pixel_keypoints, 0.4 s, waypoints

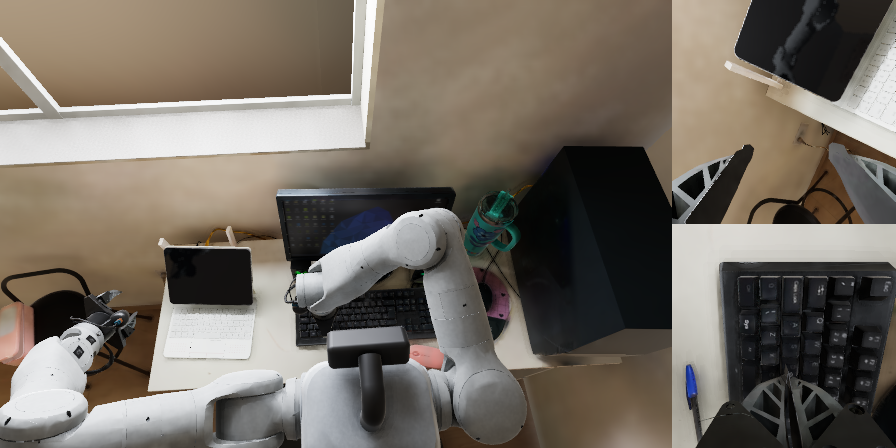R -29 274 1130, 5 48 88, -6 -87 48, 0. L -553 209 1031, 2 -28 96, 42 87 24, 70. Camera 1176, -1 -48 -88

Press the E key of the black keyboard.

R485611504488636504488625504 L266653500303640501282594499
